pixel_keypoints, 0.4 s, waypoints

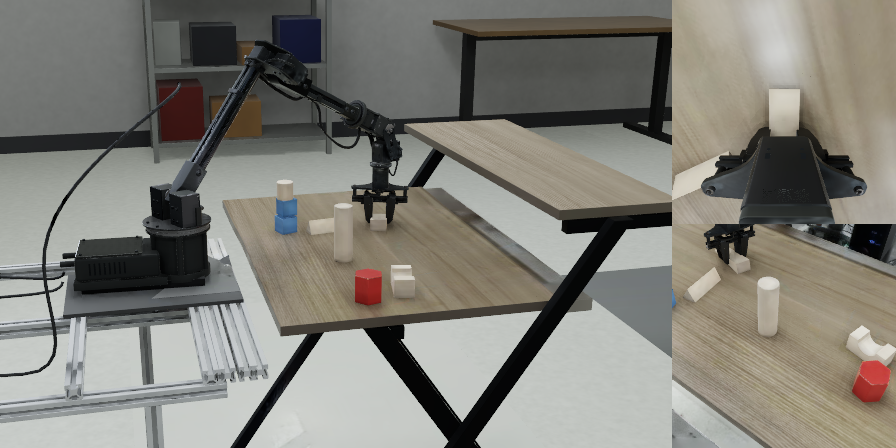R 79 -16 1625, 0 95 31, 100 3 -8, 28. Camera 494, 0 -95 -30

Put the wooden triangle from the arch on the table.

R544390501525486501561487500
